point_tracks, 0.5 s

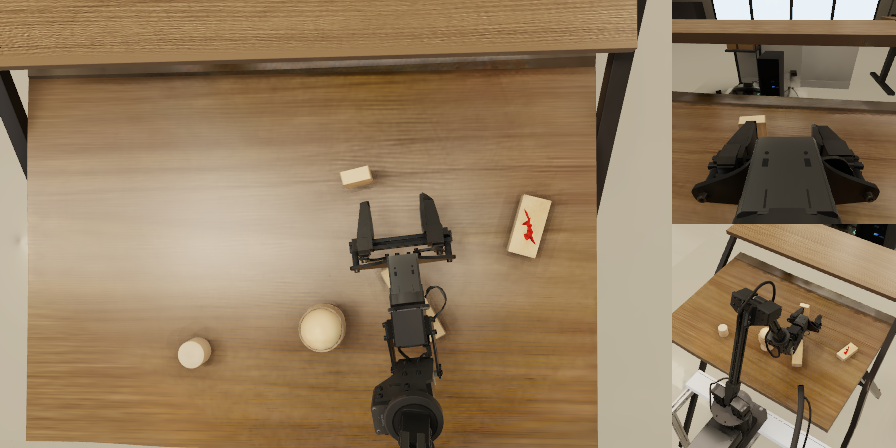R 59 -13 712, -10 -98 19, 99 -12 -8, 48. Camera 786, -8 -1 -100
0: (410.1, 332.3, 0.689)
1: (361.1, 214.6, 0.715)
2: (429.9, 206.4, 0.710)

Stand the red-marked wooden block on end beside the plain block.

0: (462.7, 346.5, 0.671)
1: (431.1, 221.2, 0.707)
2: (502.2, 225.7, 0.702)
